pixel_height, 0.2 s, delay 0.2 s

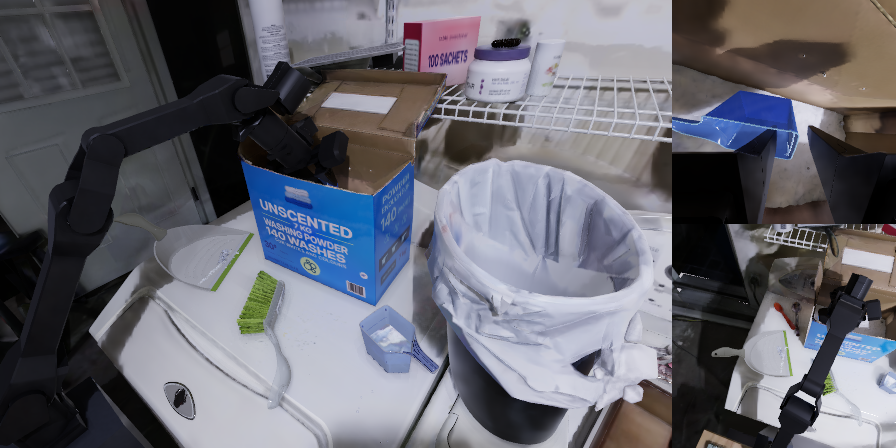R -39 303 586, 54 80 27, 82 -43 -37, 28. Camera 487, -4 57 82, 100 7 0

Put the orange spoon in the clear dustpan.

R321166228517520499499
